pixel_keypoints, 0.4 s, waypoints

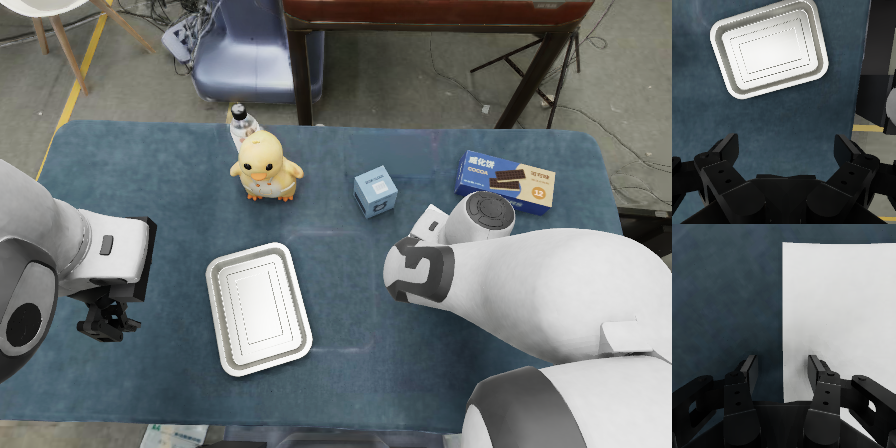R 220 111 875, 0 40 92, 60 -73 32, 45. L -281 97 573, 3 40 92, 2 92 -40, 85. Camera 866, 0 -40 -92

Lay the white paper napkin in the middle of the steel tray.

R615549499598581507603570491
